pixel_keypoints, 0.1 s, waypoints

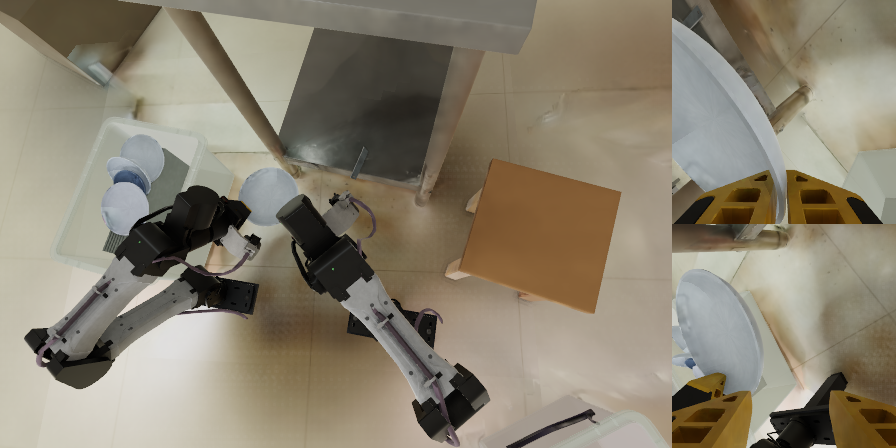R -60 6 746, -27 -22 94, 62 70 35, 39. L -210 -25 826, 41 -28 87, -58 65 49, 3. Camera 1126, -14 -23 -96

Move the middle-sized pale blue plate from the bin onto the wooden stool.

R482526515462489515477515511 L378508498413489496417482501
